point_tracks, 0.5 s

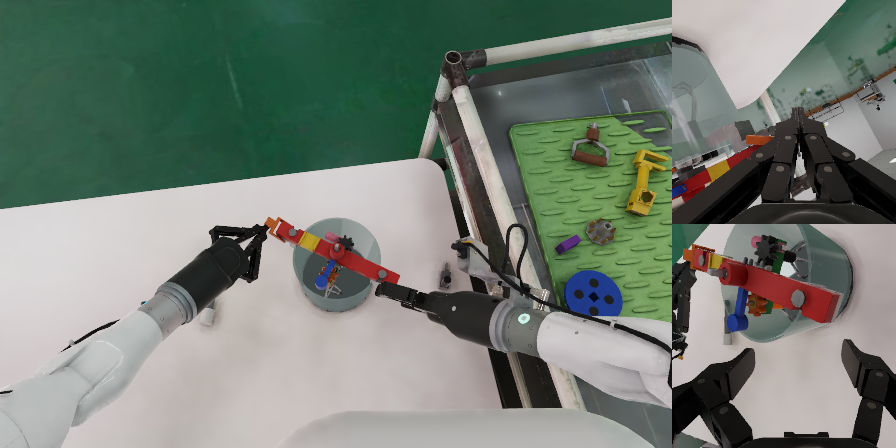R 93 119 897, -58 -7 81, 75 36 56, 70. L -129 7 986, 45 -46 76, -59 -79 -13, 0. Camera 1037, 0 -40 -92
0: (445.5, 309.9, 0.799)
1: (372.7, 287.8, 0.872)
2: (409.8, 303.4, 0.922)
10: (225.1, 262.0, 0.895)
11: (261.8, 223.6, 0.985)
12: (268.5, 232.2, 0.988)

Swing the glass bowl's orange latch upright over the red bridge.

0: (445.4, 310.0, 0.799)
1: (372.5, 288.0, 0.871)
2: (409.8, 303.5, 0.922)
10: (224.3, 258.4, 0.882)
11: (261.7, 219.6, 0.972)
12: (268.5, 228.4, 0.975)
